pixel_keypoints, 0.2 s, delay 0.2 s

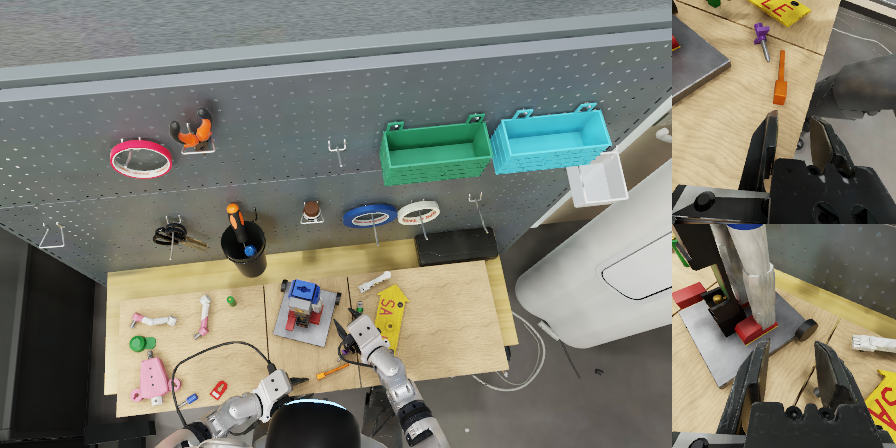R 18 209 1156, -55 -53 65, 81 -54 23, 37. L -64 361 1138, 81 -10 58, 36 87 -34, 28. Camera 1257, 1 -36 -93

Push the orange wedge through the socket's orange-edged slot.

R540694500497651499519627501 L430759511480745511474718508
